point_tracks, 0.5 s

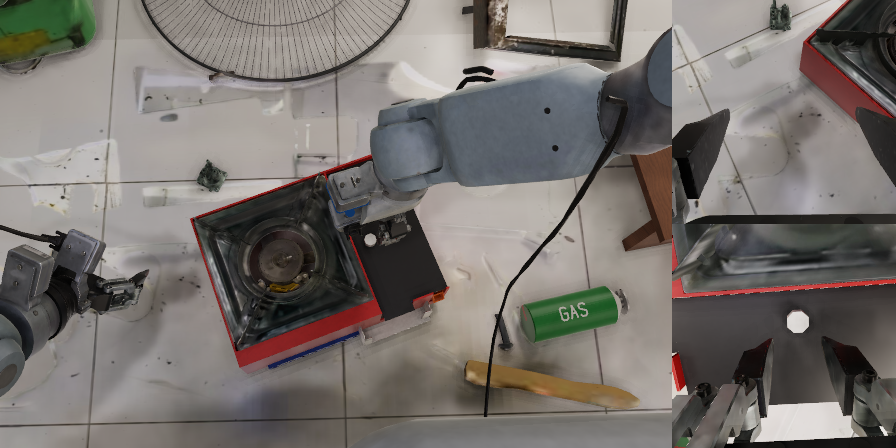R 61 10 1076, -8 33 94, -34 -90 28, 34. L -297 51 986, 23 -27 94, 92 39 -11, 81. Camera 1183, 0 -30 -96
0: (388.5, 202.2, 0.963)
1: (383.1, 247.1, 1.068)
2: (370.2, 214.9, 1.083)
10: (70.0, 292.0, 0.873)
11: (152.8, 275.5, 0.980)
12: (87.8, 246.5, 0.991)

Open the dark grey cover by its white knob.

0: (387.1, 199.2, 0.962)
1: (382.0, 244.5, 1.067)
2: (368.6, 212.4, 1.082)
10: (69.9, 292.0, 0.873)
11: (152.3, 275.3, 0.980)
12: (88.2, 246.7, 0.991)
